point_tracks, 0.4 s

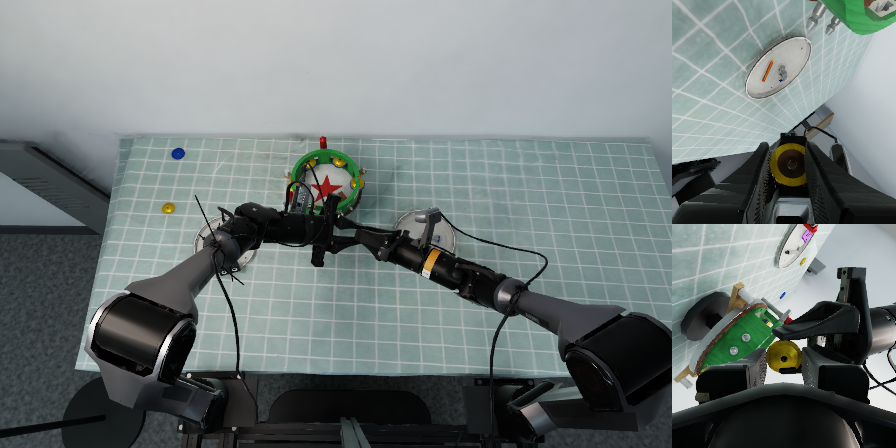R 60 19 744, -83 -36 43, -50 11 -86, 31. L 39 18 751, 84 7 54, 25 -93 -26, 24. Camera 851, 0 -39 -92
0: (421.8, 258.0, 0.692)
1: (371.3, 232.1, 0.766)
2: (360.5, 235.5, 0.722)
10: (302.4, 228.9, 0.686)
11: (358.2, 222.6, 0.745)
12: (352.3, 243.1, 0.757)

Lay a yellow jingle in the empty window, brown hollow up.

0: (421.4, 258.6, 0.693)
1: (367.6, 234.0, 0.753)
2: (363.3, 235.4, 0.735)
10: (302.6, 228.9, 0.685)
11: (359.6, 218.4, 0.742)
12: (351.6, 246.8, 0.758)
